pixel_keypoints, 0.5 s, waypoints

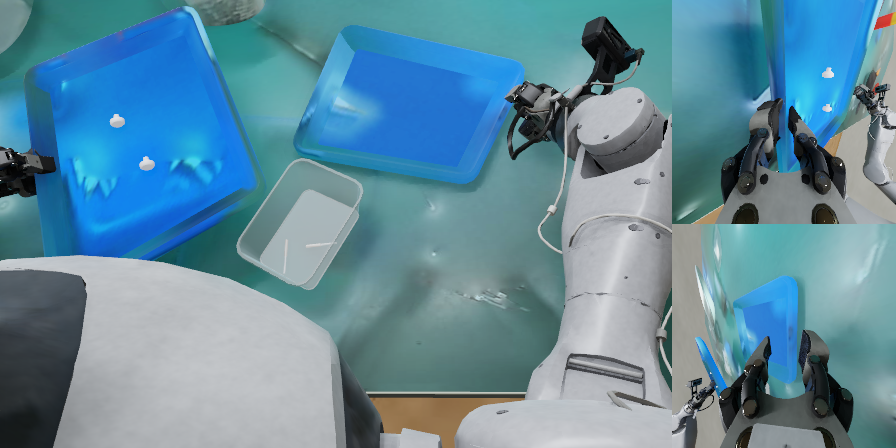R 253 -162 928, -23 -34 91, 73 56 39, 40. L -399 -79 937, 66 -17 74, 62 -43 -65, 5. Camera 858, -17 -43 -88

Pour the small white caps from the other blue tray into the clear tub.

R732350500670300499699344501 L221417468287353479282367475
